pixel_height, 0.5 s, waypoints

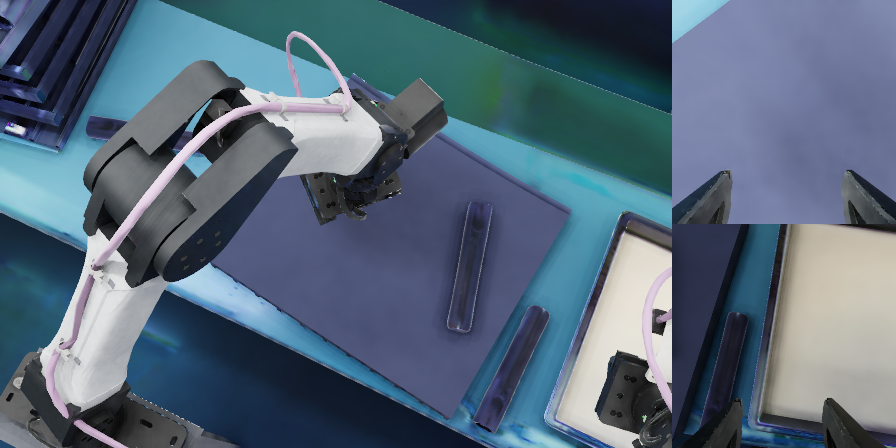R 322 756 97, 14 86 49, 96 1 -30, 41. L 12 845 339, -10 98 18, 92 2 40, 56. Camera 959, 0 94 33, 100 0 0

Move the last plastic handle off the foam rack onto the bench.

R636372203500500500501 L487242142499571498499
